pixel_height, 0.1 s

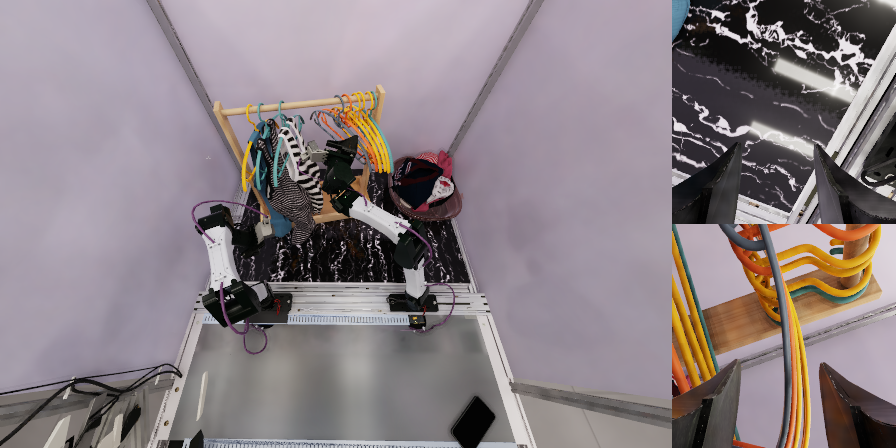R 54 483 623, 20 -24 95, 20 -94 -28, 45. L -319 772 356, 43 87 23, 37 7 -93, 45. Camera 952, -1 86 52, 100 1 0

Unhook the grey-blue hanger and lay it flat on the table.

R353142471500500501495 L257248180500500500499
